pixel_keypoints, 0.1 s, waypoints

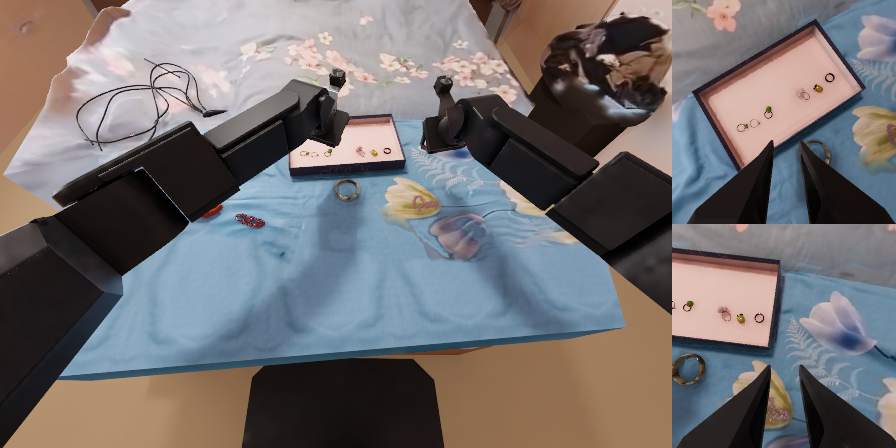R 219 -187 629, -12 -1 99, 98 -19 11, 32. L -10 -200 627, 23 5 97, 90 38 -23, 29. Base. Camera 550, 0 -51 -86

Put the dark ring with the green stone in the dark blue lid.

R623353501582383500605377501 L481336491507376493485365494 B500500500
